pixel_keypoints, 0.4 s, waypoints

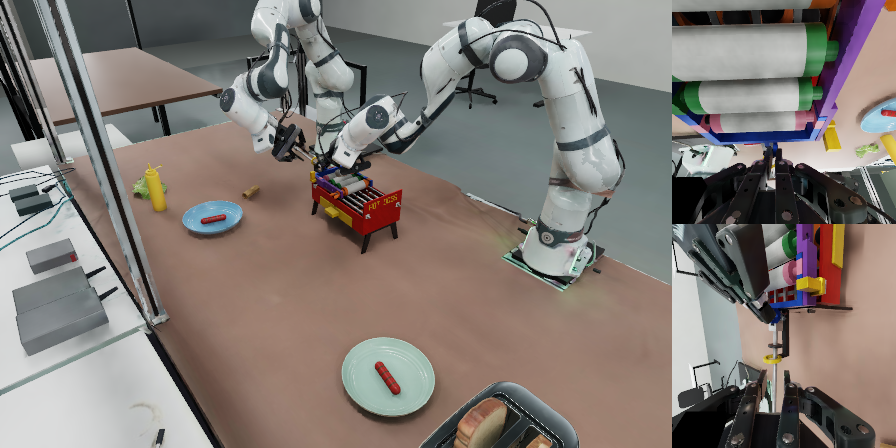R -118 -242 1495, 56 34 76, -59 81 7, 23. L -40 -205 1457, -43 24 87, -82 30 -49, 4. Camera 806, 0 -84 -55

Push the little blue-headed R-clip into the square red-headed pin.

R444372500469392500464402500 L504388497487410499490408496
